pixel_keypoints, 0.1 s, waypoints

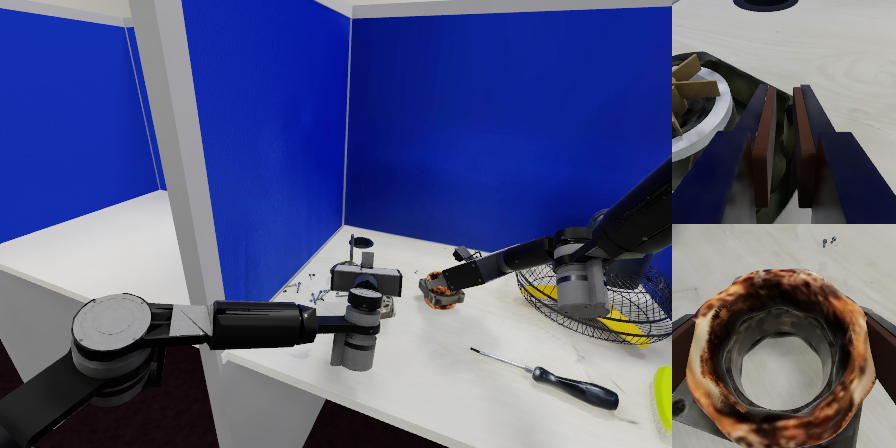R 243 126 723, -38 34 86, 87 -18 46, 65. L 77 118 801, 10 0 99, 99 7 -10, 7. Base. Camera 473, 3 -91 -42

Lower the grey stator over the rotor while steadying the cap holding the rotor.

R643551491595575505610568480 L530583500535571500527569499 B500501500
